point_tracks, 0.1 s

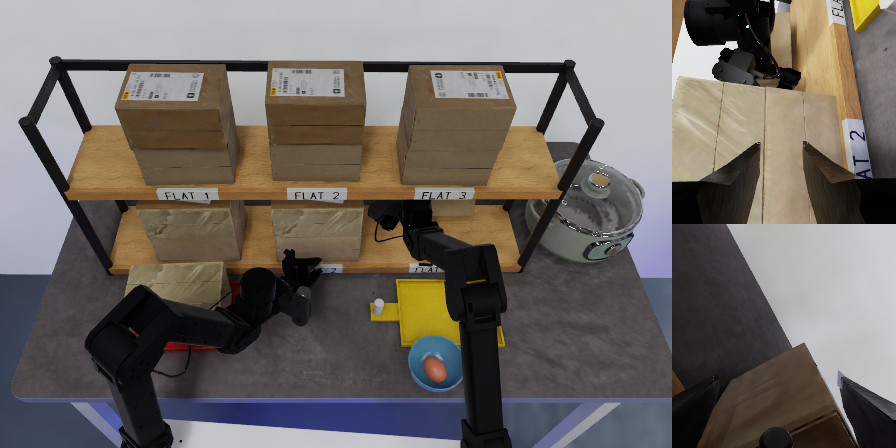R 147 -97 1320, -17 -56 81, 50 -76 -42, 89. L -41 90 1130, 65 -44 62, -1 81 58, 30. Camera 1084, 2 -61 -79
0: (409.4, 211.3, 1.223)
1: (383.8, 201.9, 1.343)
2: (407.8, 167.2, 1.298)
10: (275.7, 296.3, 1.055)
11: (316.5, 275.7, 1.144)
12: (316.3, 257.5, 1.115)

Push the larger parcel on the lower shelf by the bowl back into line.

0: (410.0, 216.3, 1.219)
1: (384.5, 208.1, 1.340)
2: (408.0, 173.1, 1.297)
10: (275.7, 296.4, 1.055)
11: (316.6, 275.8, 1.144)
12: (316.4, 257.6, 1.115)
